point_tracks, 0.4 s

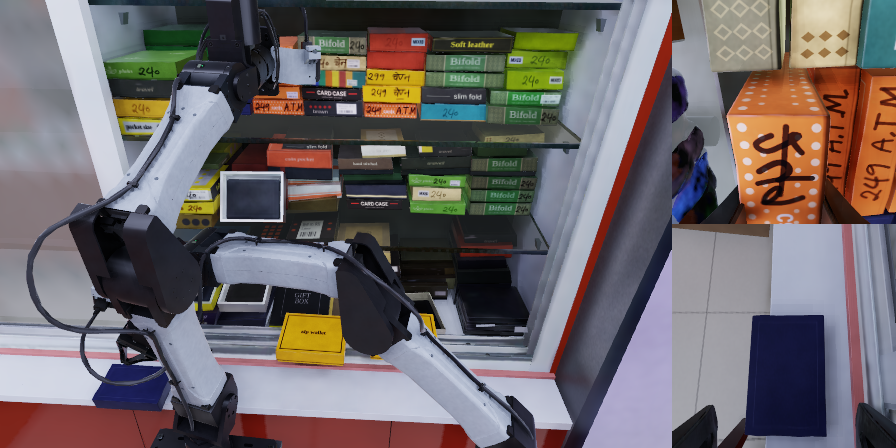R -335 198 714, -62 65 44, 2 -55 84, 69. L -121 -299 744, 6 -51 86, -1 86 52, 28. Camera 664, 0 -87 -49
0: (168.7, 300.9, 0.662)
1: (125.1, 363.1, 0.677)
2: (146.9, 322.0, 0.752)
10: (251.7, 66.9, 0.641)
11: (268.1, 67.6, 0.756)
12: (266.2, 38.5, 0.732)

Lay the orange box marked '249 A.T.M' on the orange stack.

0: (162.0, 313.6, 0.685)
1: (116.7, 371.3, 0.700)
2: (142.3, 331.3, 0.776)
10: (259.4, 66.1, 0.643)
11: (272.7, 57.9, 0.751)
12: (271.8, 45.8, 0.740)
